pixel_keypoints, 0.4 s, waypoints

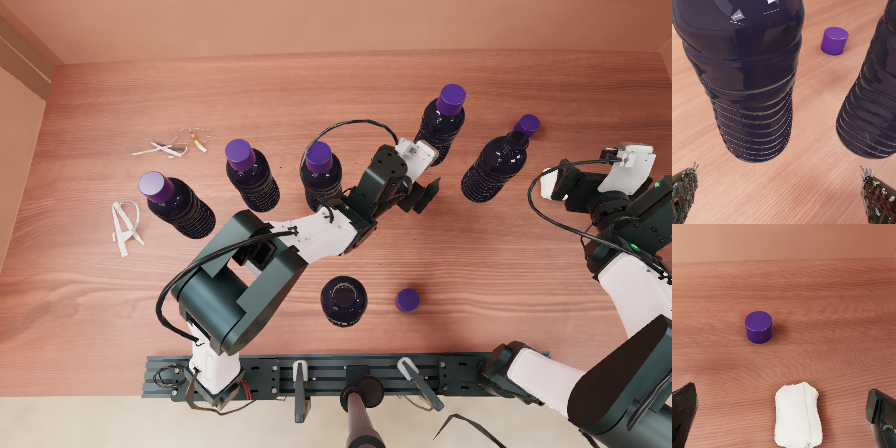R 462 -100 679, 16 -70 70, 99 13 -9, 91. L 164 -113 747, 64 -47 61, 71 67 -23, 91. Camera 787, -2 -31 -95

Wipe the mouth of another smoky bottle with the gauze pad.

R756496602708431594764447599 L555453463618456446579389456
